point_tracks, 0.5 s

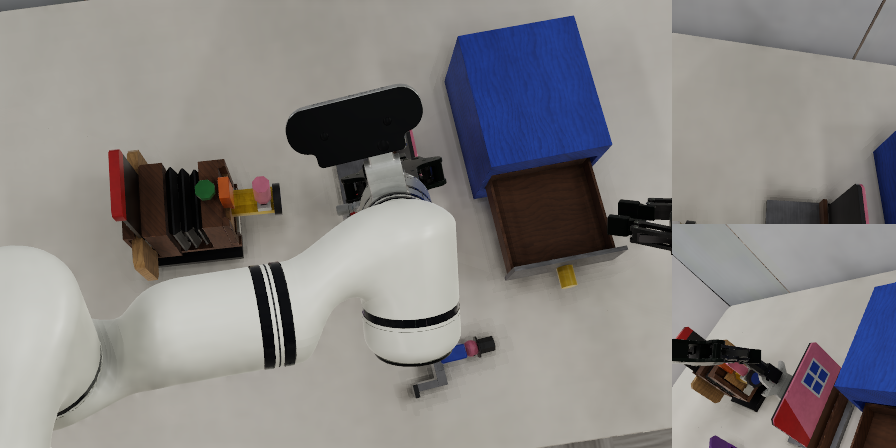R 274 -5 778, -84 -11 52, 52 -41 75, 30. L 53 -54 793, 4 -29 96, 97 -20 -10, 16. Camera 921, 0 -26 -97
0: (774.7, 234.0, 0.716)
1: (623.5, 229.4, 0.760)
2: (637.2, 207.9, 0.797)
10: (395.7, 200.3, 0.678)
11: (410.2, 163.6, 0.791)
12: (373.3, 171.5, 0.794)

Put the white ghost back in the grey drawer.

0: (774.6, 233.8, 0.716)
1: (623.3, 229.6, 0.759)
2: (637.1, 207.8, 0.797)
10: (330.2, 227.7, 0.672)
11: (379.3, 195.9, 0.780)
12: (359.3, 200.2, 0.787)
